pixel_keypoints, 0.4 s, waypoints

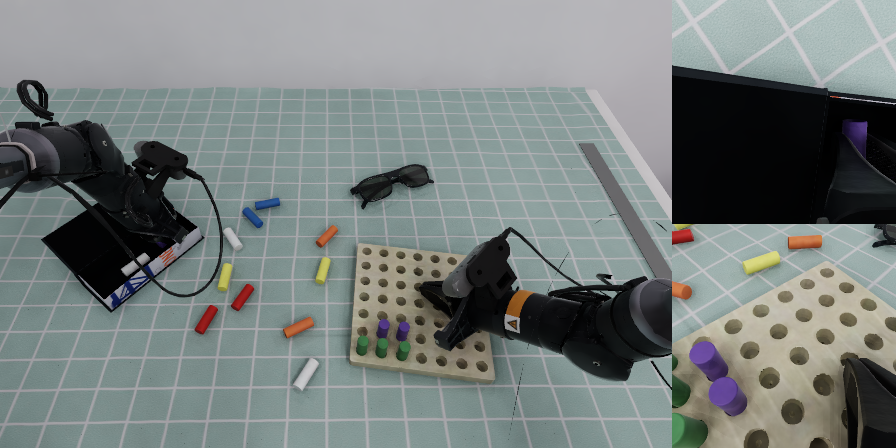R 131 93 608, -62 -10 78, 69 -55 47, 0. L -258 15 673, 13 43 89, 85 42 -32, 11. Camera 554, 2 -63 -78

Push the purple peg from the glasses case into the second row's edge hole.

R673635501590611503598597503 L282443443333508456323500451
